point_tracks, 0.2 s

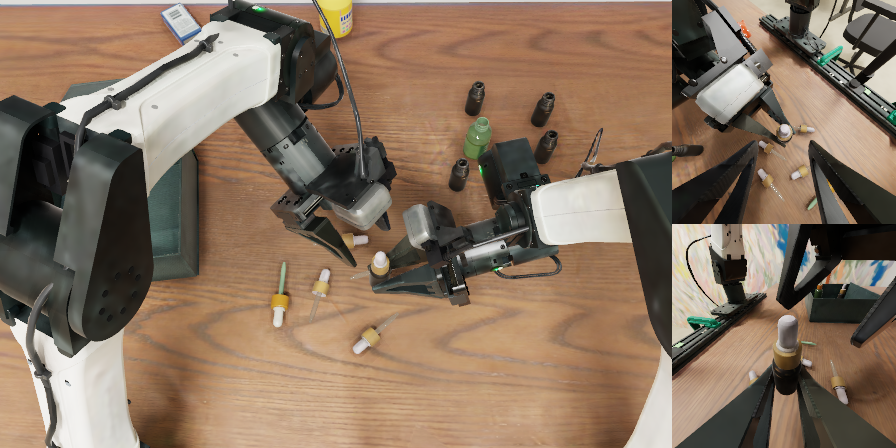R 52 59 669, -94 28 19, -17 -88 45, 22. L 30 16 620, 58 73 37, -66 68 -31, 52. Camera 711, -5 -44 -90
0: (484.9, 246.6, 0.646)
1: (385.3, 292.4, 0.659)
2: (377.7, 258.8, 0.678)
10: (296.5, 151.4, 0.576)
11: (341.8, 262.6, 0.609)
12: (385.8, 215.8, 0.631)

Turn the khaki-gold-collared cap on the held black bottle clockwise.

0: (484.9, 246.6, 0.646)
1: (384.3, 287.7, 0.662)
2: (378.8, 263.4, 0.675)
10: (270.6, 149.7, 0.561)
11: (331.8, 257.9, 0.593)
12: (370.2, 204.9, 0.618)
